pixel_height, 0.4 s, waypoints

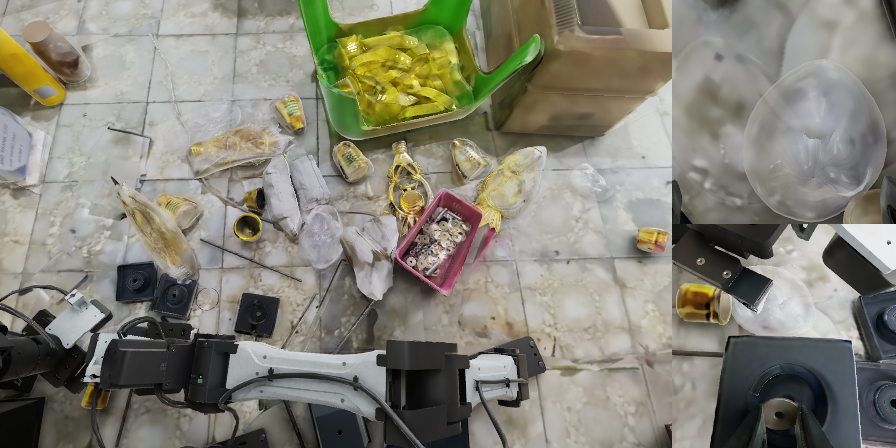R -315 643 -27, -71 70 4, 6 0 100, 17. L -464 713 -18, -1 100 8, 82 5 -57, 98. Camera 765, 0 96 29, 100 0 0

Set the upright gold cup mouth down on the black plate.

R143353126499499502483 L083348052499500501499
